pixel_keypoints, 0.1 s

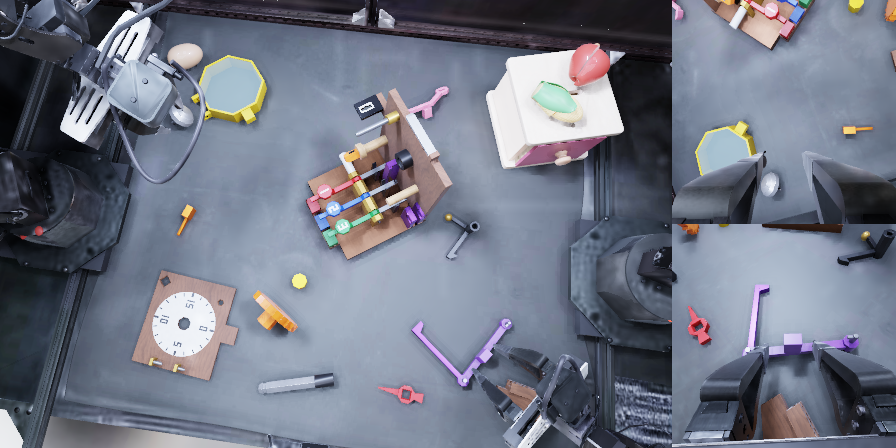R 232 209 652, -58 -42 70, 72 -65 21, 43. L -216 -140 557, 35 22 91, -47 88 -3, 27. Camera 718, -1 -23 -97

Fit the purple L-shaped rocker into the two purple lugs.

R721784509633722508662675509 L254262500325365499344313500
